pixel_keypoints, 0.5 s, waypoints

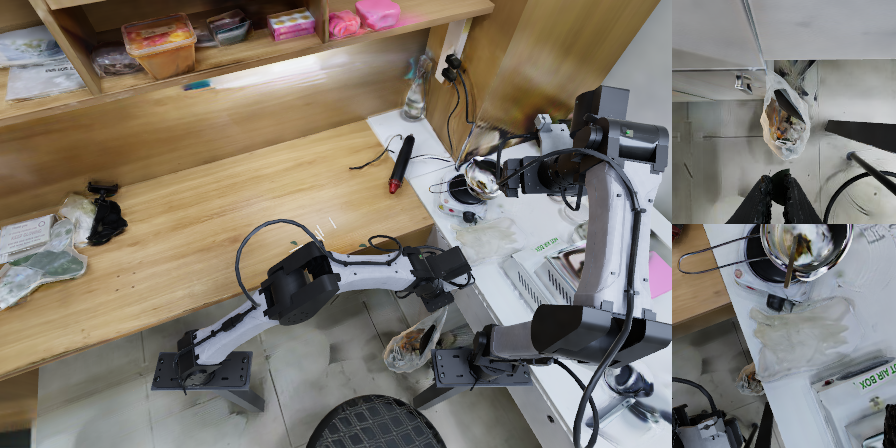R 372 -75 701, 0 10 99, 100 -1 0, 94. L 258 179 912, 42 36 83, 34 79 -52, 9. Camera 857, 0 -54 -84

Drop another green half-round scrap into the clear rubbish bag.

R728420500 L597591478612611480608600476
